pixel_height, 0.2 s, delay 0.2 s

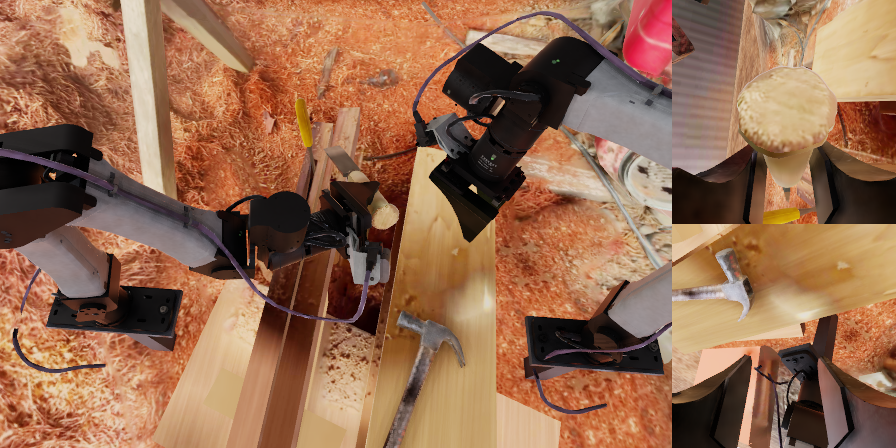R 212 603 306, -24 96 -16, 62 27 73, 55. L 64 621 355, 89 16 43, 6 89 -45, 30. Camera 781, 1 90 44, 100 -1 0

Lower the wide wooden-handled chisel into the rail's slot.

R475276154512433499499 L344175188462462451470
